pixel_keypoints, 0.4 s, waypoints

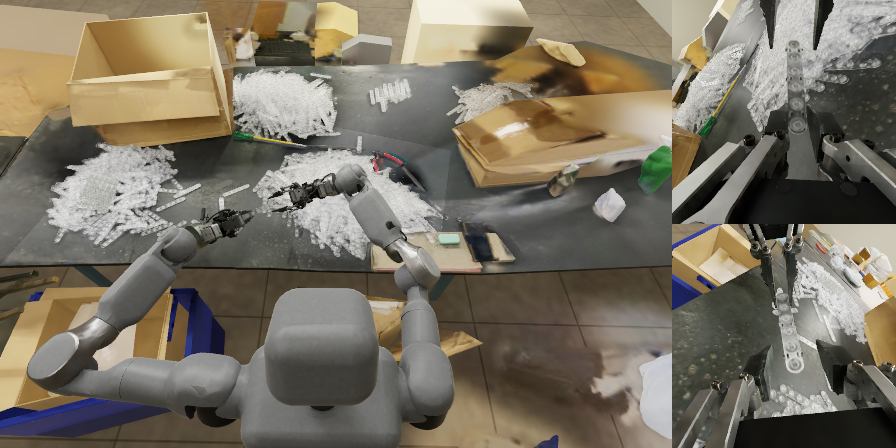R -221 -68 1211, -91 26 34, -33 -93 -17, 44. L -294 -34 1198, 49 -32 81, 34 93 16, 18. Camera 1140, 3 -55 -83

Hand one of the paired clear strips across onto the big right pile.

R463458505436484504431462506 L389501497416489497414479498
